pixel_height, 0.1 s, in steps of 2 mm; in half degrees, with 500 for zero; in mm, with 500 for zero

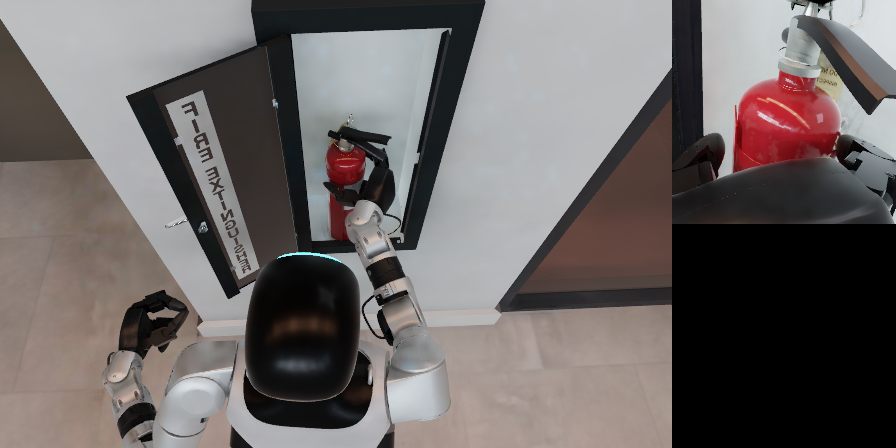R 18 799 604, -70 16 70, 67 -19 72, 88, tips -18 31 133, -19 134 128, -48 46 58. L -275 872 330, 94 -1 33, -33 -3 94, 0, tips -1 79 122, 0 84 127, 45 45 60. Camera 1743, 0 86 51, 100 0 0

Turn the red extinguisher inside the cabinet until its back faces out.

R346164473501502498506t500500500i500499500 L186311436t500500500i500500500
